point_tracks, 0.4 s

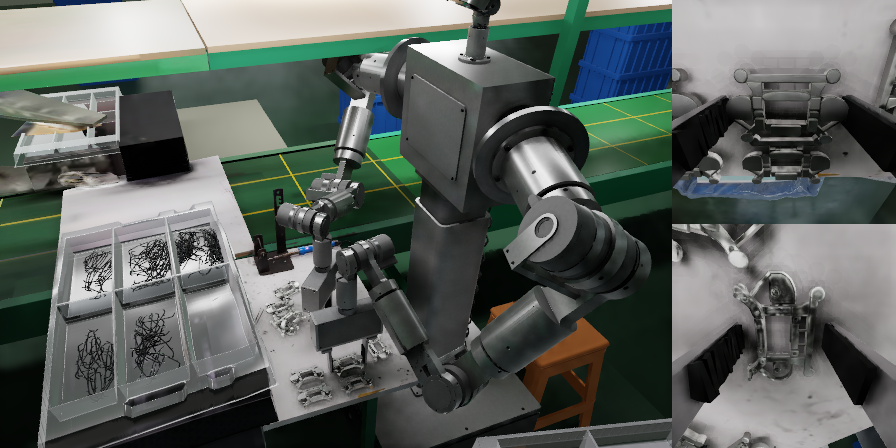R -33 247 1356, 0 82 57, 37 -53 77, 57. L 28 333 1220, 2 85 53, 94 -20 28, 80. Camera 985, 0 -83 -56
0: (323.0, 281.9, 1.288)
1: (317.9, 325.5, 1.326)
2: (329.1, 306.4, 1.385)
10: (346.9, 324.6, 1.157)
11: (366.3, 355.7, 1.234)
12: (328.0, 367.0, 1.206)

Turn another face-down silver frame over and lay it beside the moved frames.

0: (323.0, 281.9, 1.288)
1: (320.3, 321.4, 1.338)
2: (327.0, 310.1, 1.373)
10: (347.2, 324.4, 1.158)
11: (369.1, 354.9, 1.237)
12: (325.5, 367.7, 1.205)
